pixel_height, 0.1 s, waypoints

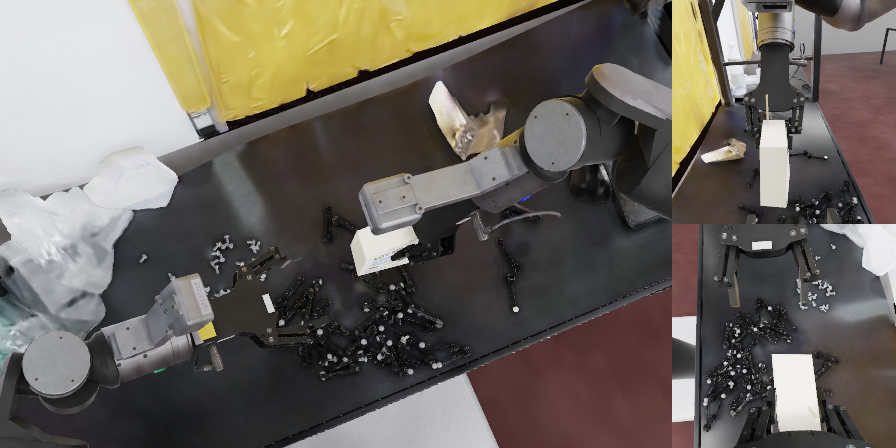R 68 793 201, -52 85 -13, -29 -3 96, 36. L -36 806 141, 87 34 36, 38 3 -93, 70. Camera 965, 0 97 26, 100 0 0

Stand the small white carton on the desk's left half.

R387247173501497500495 L303291159
